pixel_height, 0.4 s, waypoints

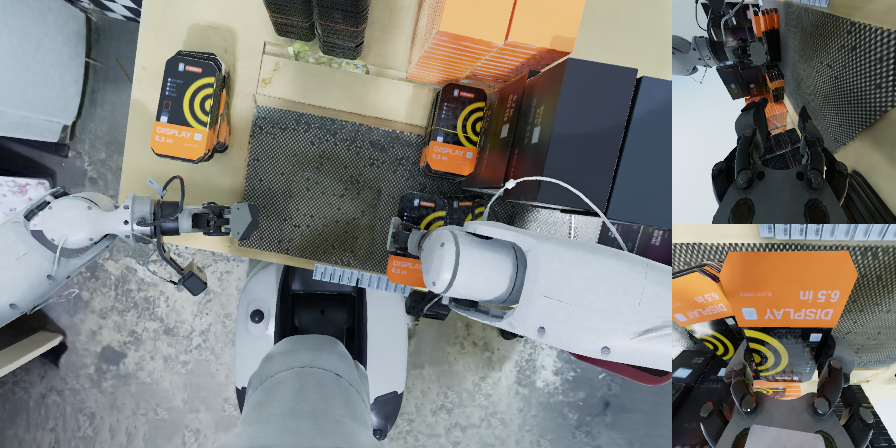R 151 635 -95, -3 100 -1, -99 -3 16, 93. L -148 599 -57, 93 36 -3, -35 93 2, 39. Camera 717, 0 99 -11, 100 0 0

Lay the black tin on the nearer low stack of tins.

R423236086503489497482 L251218118500500500501
